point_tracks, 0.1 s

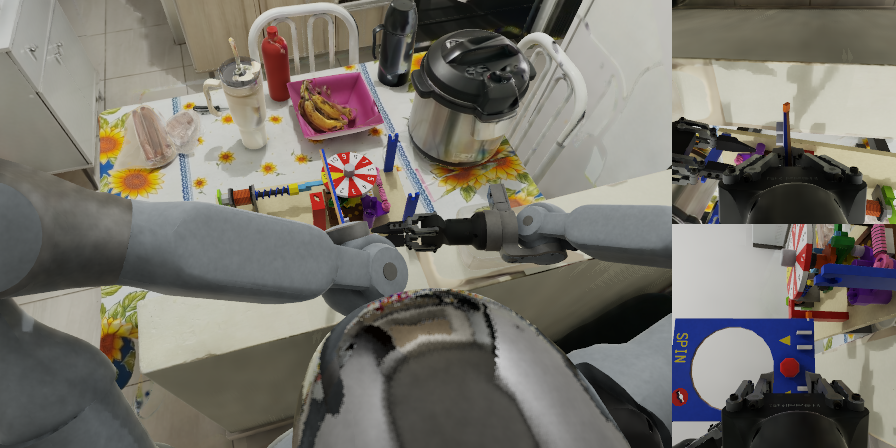R 79 21 834, -99 4 16, 16 50 85, 38. L 30 65 787, 3 3 100, -96 27 2, 8. Camera 1019, 0 -53 -85
0: (443.8, 232.4, 0.814)
1: (376.7, 227.3, 0.809)
2: (379.3, 242.2, 0.858)
10: (353.6, 264.7, 0.667)
11: (345.5, 262.8, 0.787)
12: (360.7, 258.5, 0.787)

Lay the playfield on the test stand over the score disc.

0: (463.9, 231.9, 0.805)
1: (395.7, 227.0, 0.804)
2: (398.2, 241.2, 0.854)
10: (352.6, 265.9, 0.665)
11: (348.8, 260.3, 0.785)
12: (359.7, 257.2, 0.784)
